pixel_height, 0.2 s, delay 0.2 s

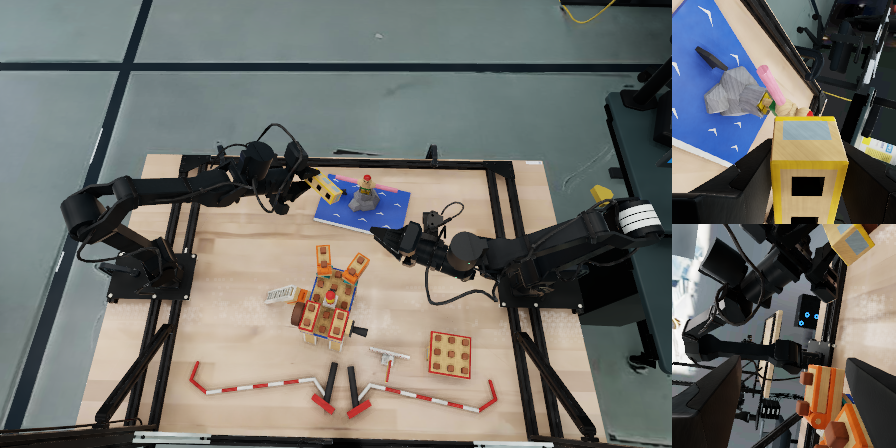R 88 794 342, -90 10 42, 19 97 17, 54. L -59 854 523, 79 47 38, 35 -87 35, 31. Camera 1034, 0 91 42, 100 0 0

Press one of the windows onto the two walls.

R379232240496505506499 L320178194512507489469
